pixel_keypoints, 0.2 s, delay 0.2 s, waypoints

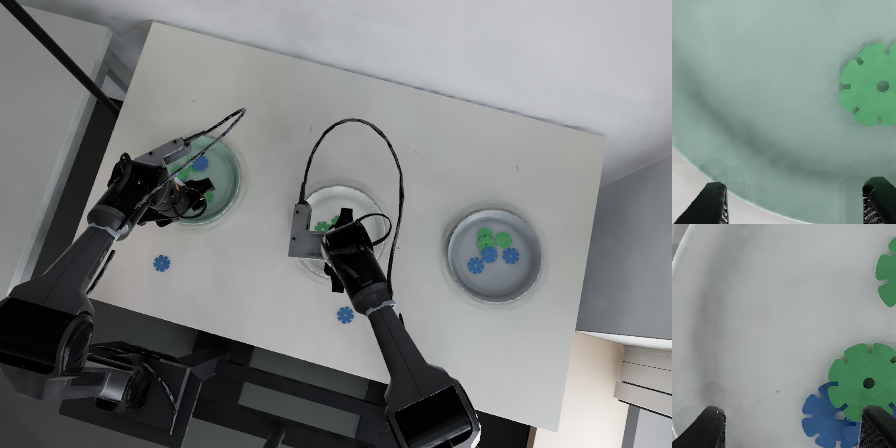R 13 55 934, 1 14 99, 11 -98 14, 43. L -281 -26 949, 1 17 98, 89 -46 7, 43. Camera 986, -1 -16 -99

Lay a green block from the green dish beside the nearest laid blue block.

R508507493509545494506490494 L341432493378447493344467494
